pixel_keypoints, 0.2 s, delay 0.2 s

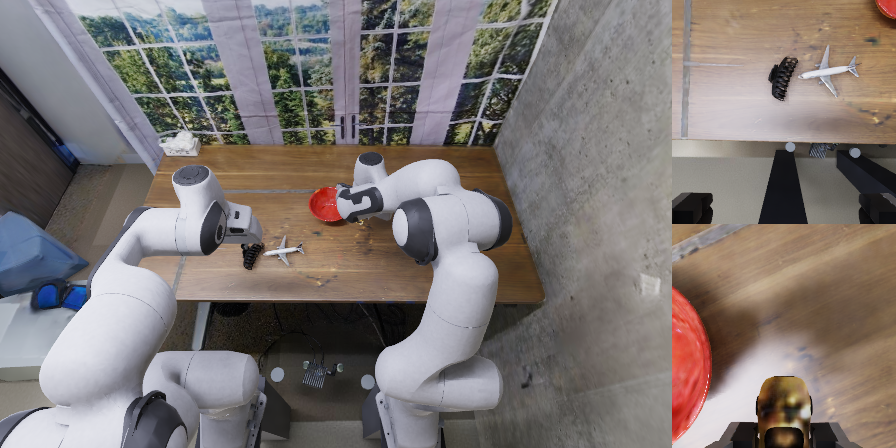R 95 -35 1240, -2 54 84, 91 35 -21, 27. L -289 56 923, -1 54 84, 100 0 2, 78. Camera 1125, 1 -55 -83

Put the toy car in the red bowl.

R500431535495463528505464535
